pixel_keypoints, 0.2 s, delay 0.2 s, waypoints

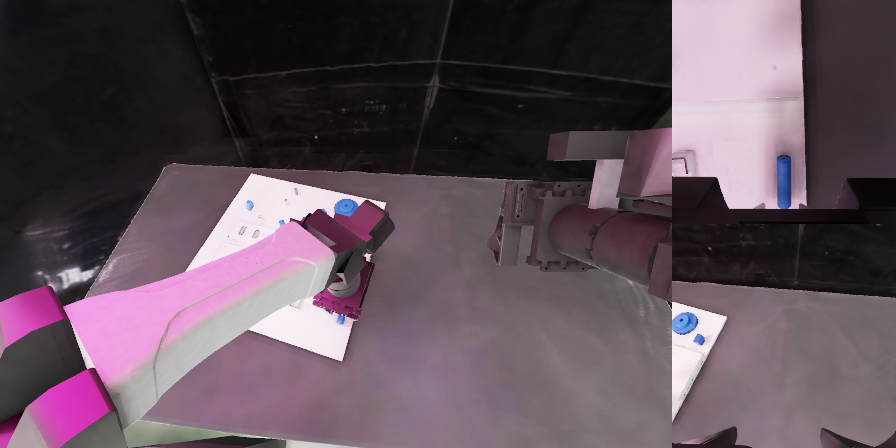R 261 31 397, 4 -20 98, 100 0 -4, 74. L 7 166 520, 11 42 90, 93 26 -24, 29. Camera 566, -3 -57 -82

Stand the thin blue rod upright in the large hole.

R754582501 L497614511520636509492622510
